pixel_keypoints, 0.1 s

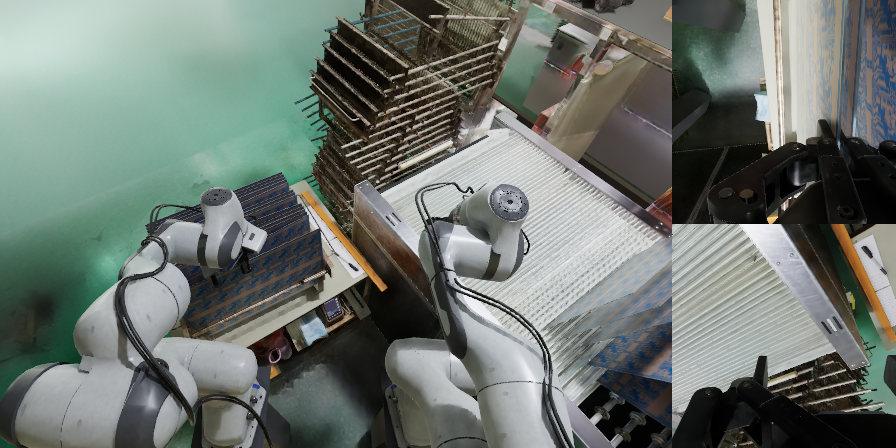R 299 11 960, 0 14 99, -100 -1 0, 88. L -275 130 1087, -2 56 83, -45 -74 49, 3. Camera 1362, 0 -57 -82

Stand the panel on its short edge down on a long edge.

R627496500633507500590506500 L406540513413568510414573514
